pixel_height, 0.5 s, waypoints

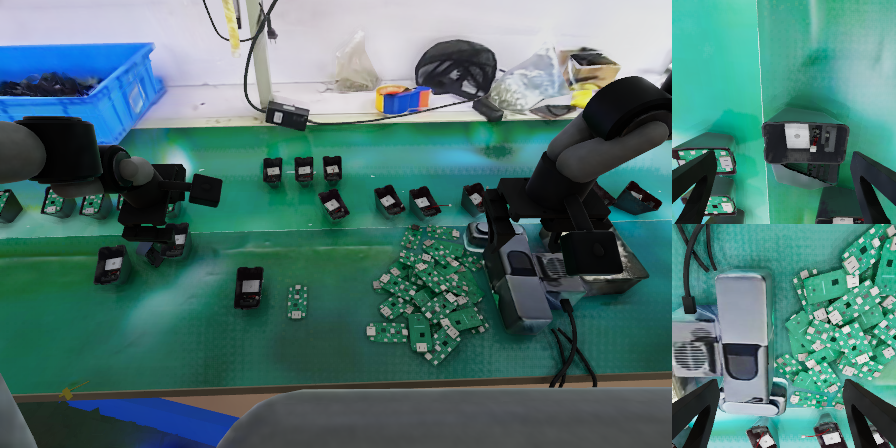R 252 344 292, 3 100 0, -100 3 3, 78. L -285 408 408, -1 95 31, 2 31 -95, 85. Base. Camera 505, 0 72 69, 100 1 0

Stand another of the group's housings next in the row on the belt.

R524245160500500500499 L166228085501499500502 B500500502
